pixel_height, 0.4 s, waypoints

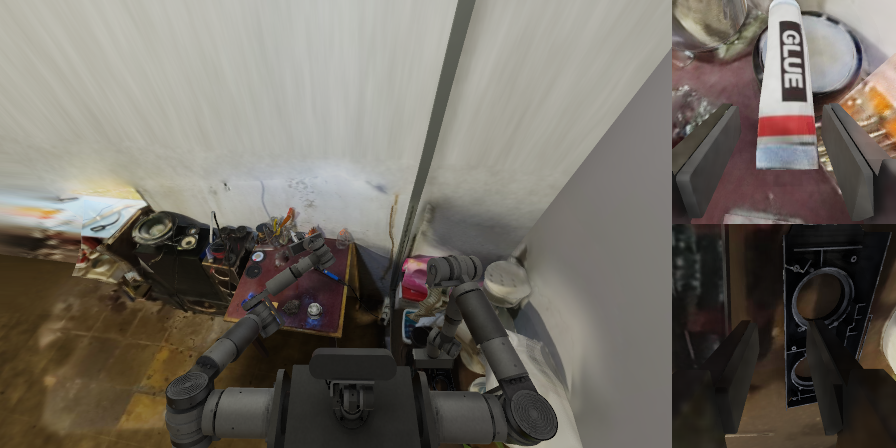R 379 1339 316, 17 97 -16, 98 -18 -5, 21. L -196 1068 801, -34 75 57, 86 1 51, 37. Camera 1470, -2 76 65, 100 2 0

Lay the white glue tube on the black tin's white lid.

R432371131500500500501 L304244453501501499499
